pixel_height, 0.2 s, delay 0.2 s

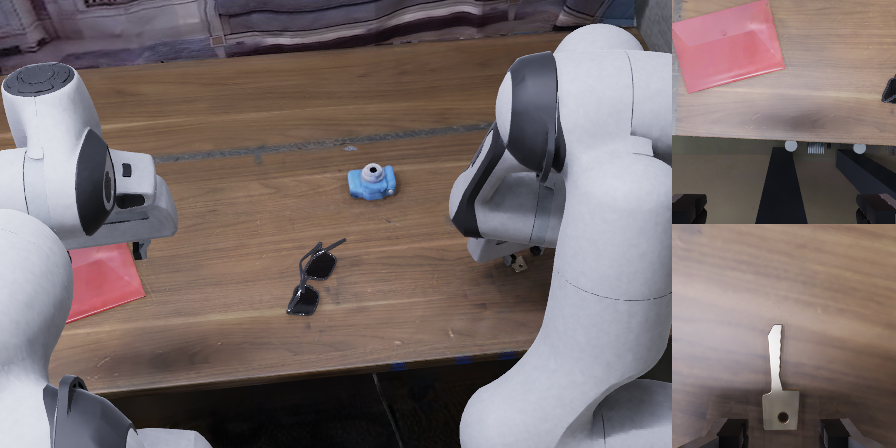R 303 1115 845, 0 100 0, 93 0 36, 36. L -289 852 642, 1 100 -2, 99 -1 16, 78. Camera 1148, 0 78 63, 100 0 0

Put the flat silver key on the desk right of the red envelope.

R521256024500500500501
